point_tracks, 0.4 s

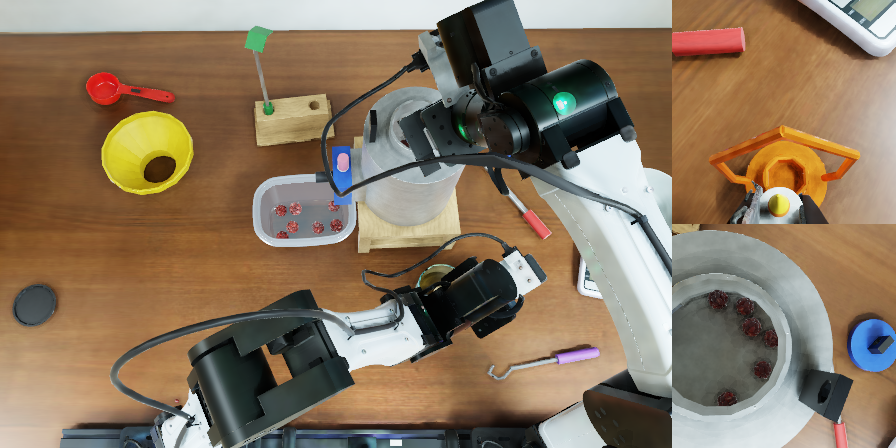R 142 -126 659, -3 -20 98, 88 -48 -6, 95. L 254 90 851, 66 -17 73, 52 80 -28, 15. Camera 898, -1 -35 -94
0: (486.7, 117.9, 0.541)
1: (413.2, 140.8, 0.663)
2: (499.8, 92.9, 0.655)
10: (464.4, 305.5, 0.763)
11: (510.4, 293.1, 0.846)
12: (496.4, 273.9, 0.856)

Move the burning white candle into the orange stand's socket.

0: (486.7, 118.0, 0.541)
1: (413.1, 140.8, 0.663)
2: (500.0, 92.8, 0.655)
10: (473.6, 303.1, 0.767)
11: (515.9, 285.8, 0.851)
12: (507.6, 275.0, 0.857)
